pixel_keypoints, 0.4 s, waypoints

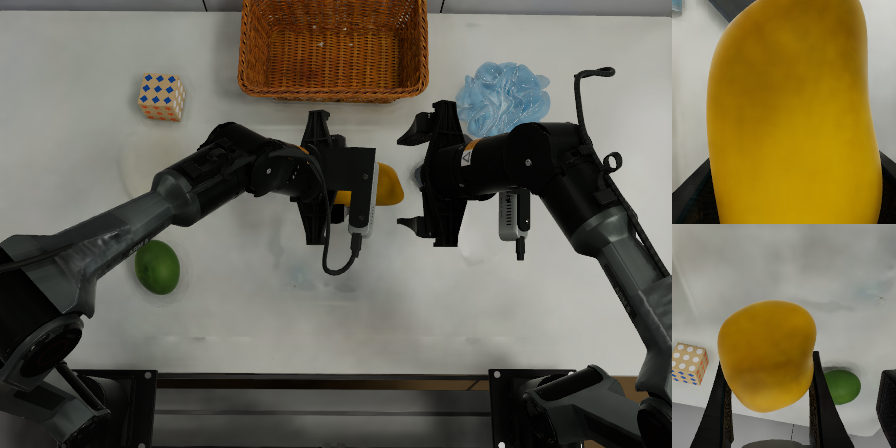R 91 -52 777, -47 5 88, -1 100 -6, 91. L 12 -51 836, 46 7 89, -2 100 -6, 57. Camera 948, 0 -29 -96

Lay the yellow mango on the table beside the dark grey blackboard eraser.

R621419535559376529559501529 L464424495511480496512401494
